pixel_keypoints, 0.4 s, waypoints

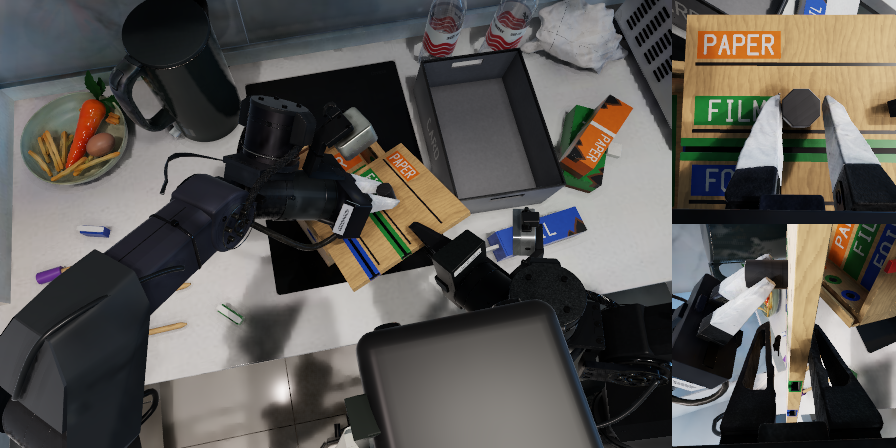R 103 20 522, -59 -54 60, 33 52 79, 15. L 62 -38 549, 82 -1 58, 44 65 -62, 20. Camera 743, 0 -29 -96

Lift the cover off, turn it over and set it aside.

R670630488585515475593548507 L470453506552465517544451495
